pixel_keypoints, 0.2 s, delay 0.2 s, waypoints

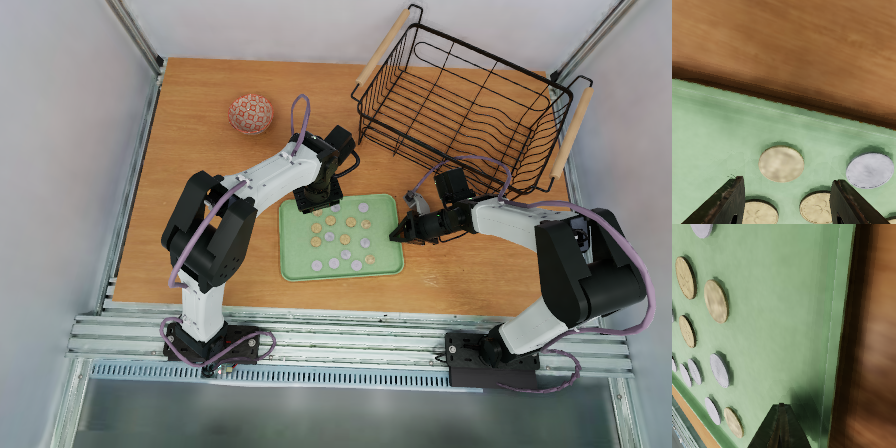R 140 31 842, -72 27 64, 69 17 70, 0. L -43 -44 842, -2 32 95, 95 -29 12, 40. Camera 823, 1 -31 -95

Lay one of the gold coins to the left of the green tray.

R601501504555521504560523504 L481441505492469503472478504
